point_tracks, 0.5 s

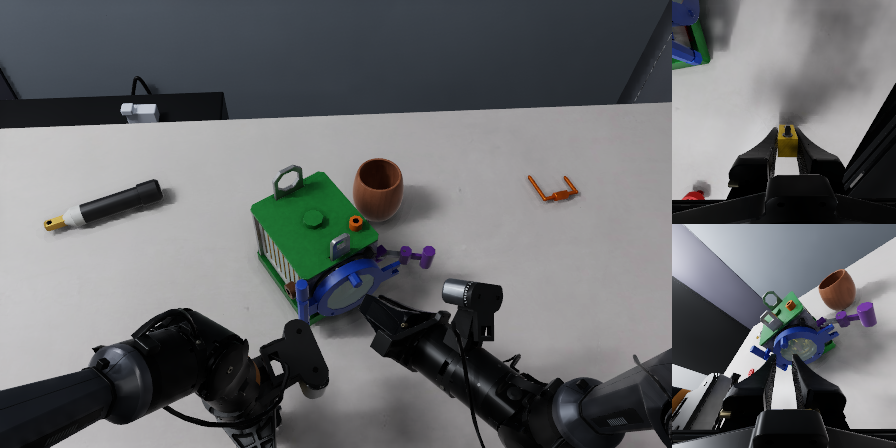R 50 96 677, -66 -44 61, 62 14 77, 21. L -84 227 680, 15 52 84, 39 75 -53, 20. Camera 719, 0 -59 -81
0: (460.4, 368.4, 0.603)
1: (368.6, 306.5, 0.661)
2: (388.5, 307.6, 0.692)
10: (233.0, 390.2, 0.579)
11: (269.5, 435.0, 0.669)
12: (258.3, 403.2, 0.691)

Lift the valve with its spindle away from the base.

0: (460.4, 368.6, 0.603)
1: (368.7, 306.6, 0.661)
2: (388.6, 307.7, 0.692)
10: (236.3, 398.4, 0.589)
11: (269.5, 434.2, 0.684)
12: (264.0, 418.4, 0.695)
